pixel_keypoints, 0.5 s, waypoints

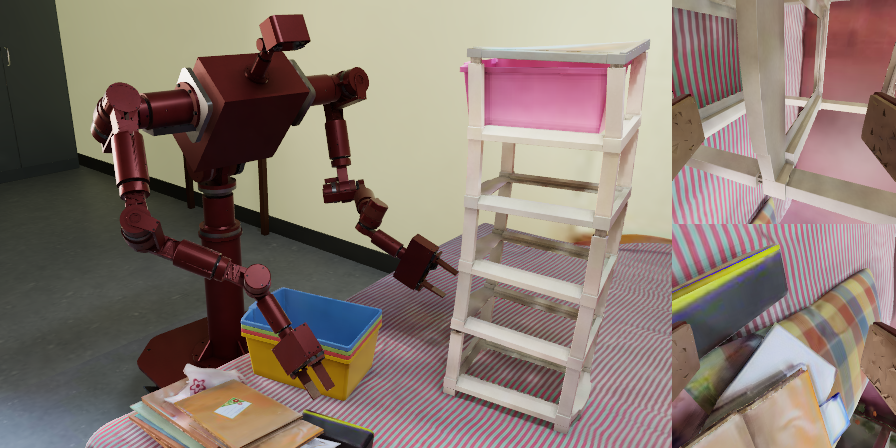R -35 377 1416, 55 81 -20, 40 -47 -79, 74. L 309 163 1723, 79 53 -31, 33 -80 -50, 74. Camera 1000, 0 -94 -34

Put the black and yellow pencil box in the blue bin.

R457682500478756500493741500 L574552500618566499602608501
